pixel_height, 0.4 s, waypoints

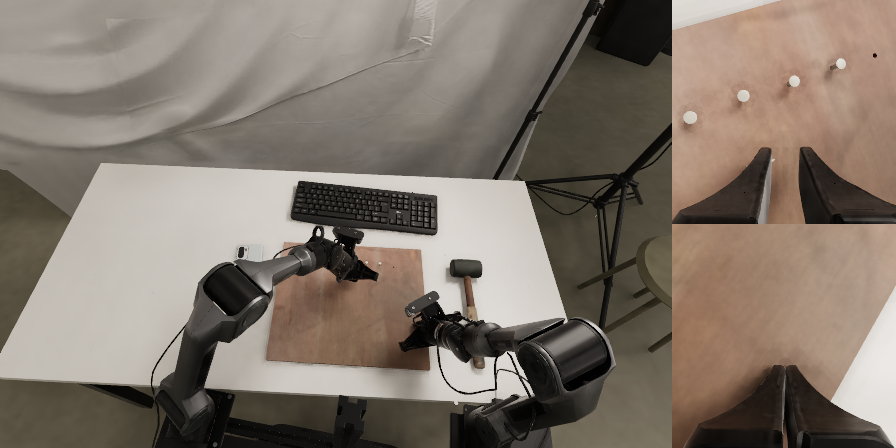R 215 925 316, -21 88 42, 89 -1 46, 0. L 60 899 452, 35 91 24, 87 -22 -44, 16. Camera 946, 1 83 56, 100 -1 0

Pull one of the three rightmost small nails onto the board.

R423337005489501495500 L368263066539515492501
